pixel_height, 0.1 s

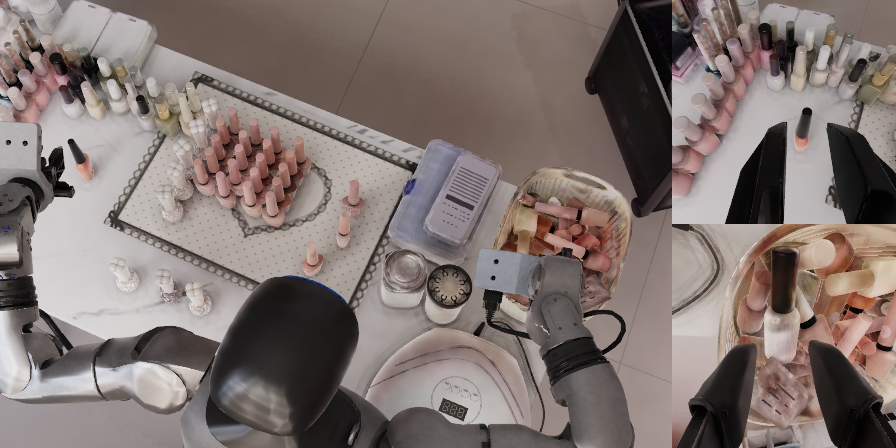R 265 1208 392, 5 96 27, 19 -28 94, 30. L -375 1154 557, 5 56 83, 100 0 -6, 22. Camera 1320, 0 93 37, 100 0 0

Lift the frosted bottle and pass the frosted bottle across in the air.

R542286111500500499501 L049152166500500500501
